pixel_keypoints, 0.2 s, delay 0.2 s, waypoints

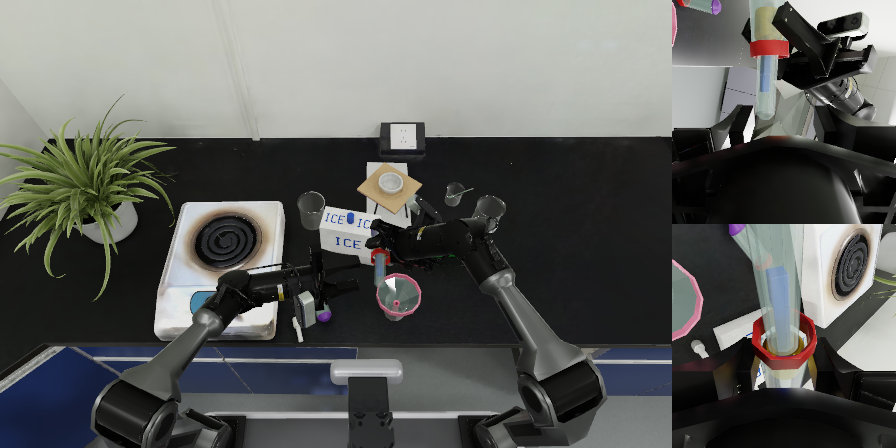R 93 55 845, -56 16 81, -73 -55 -40, 38. L 33 97 774, 98 -13 14, -1 -76 -64, 52. Camera 998, -2 -57 -82

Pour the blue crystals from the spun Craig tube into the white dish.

R583522500542531489537524505 L455589500517554497516594502
